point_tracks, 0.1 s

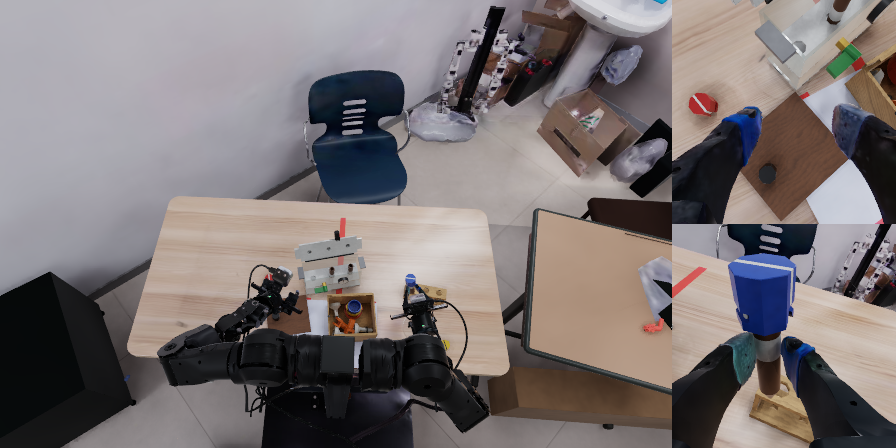R 228 188 1243, -14 -77 62, 97 -24 -8, 16. L -138 193 1226, 35 -17 92, 87 43 -25, 45. Camera 1324, 1 -50 -86
0: (422.5, 323.1, 1.168)
1: (405.9, 287.8, 1.245)
2: (417.7, 285.0, 1.242)
10: (269.2, 303.0, 1.116)
11: (298.7, 294.2, 1.218)
12: (280.3, 283.9, 1.234)

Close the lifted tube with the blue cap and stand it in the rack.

0: (425.1, 322.3, 1.174)
1: (417.0, 285.1, 1.248)
2: (424.4, 284.7, 1.245)
10: (268.7, 303.2, 1.116)
11: (298.4, 294.5, 1.218)
12: (279.6, 284.0, 1.235)
